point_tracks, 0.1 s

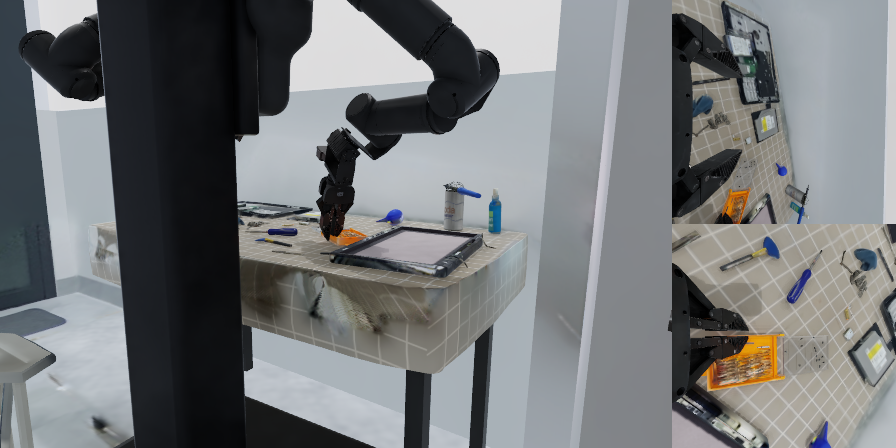R -10 25 1175, -13 82 56, 95 -6 31, 9. L -300 -248 1370, 62 47 63, 66 13 -74, 108. Camera 253, 0 -98 -18
0: (338.4, 194.1, 1.107)
1: (326.8, 234.1, 1.170)
2: (337.5, 233.3, 1.179)
10: (205.0, 117.3, 1.293)
11: (247.7, 141.7, 1.322)
12: (226.4, 142.0, 1.417)

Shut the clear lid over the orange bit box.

0: (338.5, 194.1, 1.107)
1: (327.2, 234.0, 1.170)
2: (337.2, 233.3, 1.179)
